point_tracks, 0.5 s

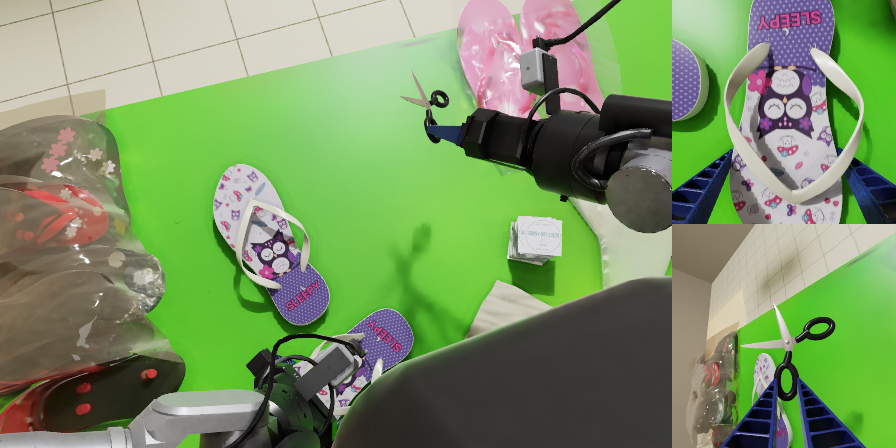R 130 -117 797, -64 -31 70, 72 7 69, 21. L -27 233 879, 29 1 96, 66 72 -21, 101. Camera 926, 0 -29 -96
0: (520.6, 153.1, 0.714)
1: (429.3, 127.6, 0.783)
2: (449.2, 133.4, 0.812)
10: (284.0, 417.2, 0.764)
11: (345.4, 427.2, 0.866)
12: (287.7, 359.0, 0.892)

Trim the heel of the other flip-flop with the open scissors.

0: (520.4, 153.0, 0.713)
1: (434.5, 129.1, 0.790)
2: (444.1, 131.9, 0.804)
10: (265.3, 419.2, 0.721)
11: (332.6, 429.7, 0.824)
12: (271.2, 357.0, 0.849)
